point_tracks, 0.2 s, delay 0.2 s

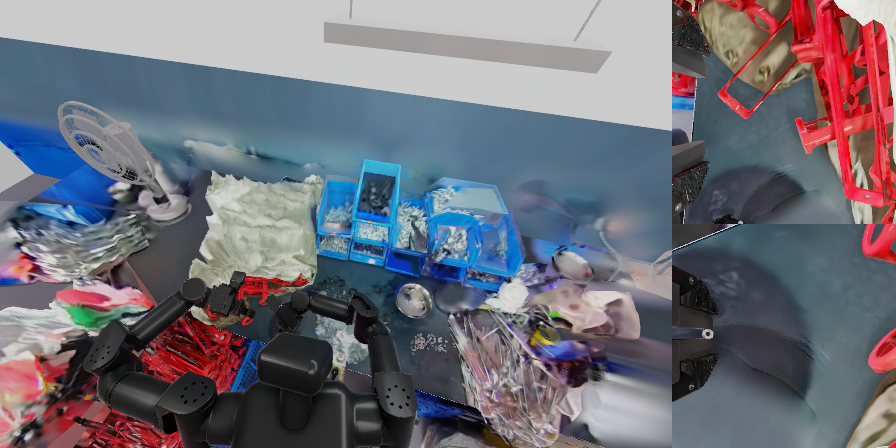R -226 489 1184, -20 54 82, 65 -56 52, 9. L -405 390 1098, 0 52 85, 98 16 -10, 58. Camera 1234, 3 -66 -75
0: (288.7, 322.9, 1.085)
1: (285.3, 331.0, 1.176)
2: (289.9, 326.2, 1.191)
10: (233.0, 307.4, 0.995)
11: (251.1, 315.8, 1.094)
12: (234.1, 312.2, 1.102)

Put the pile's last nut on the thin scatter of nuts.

0: (288.3, 320.3, 1.065)
1: (285.5, 328.1, 1.157)
2: (289.1, 324.4, 1.169)
10: (233.1, 307.3, 0.995)
11: (251.2, 315.8, 1.094)
12: (234.1, 312.2, 1.102)
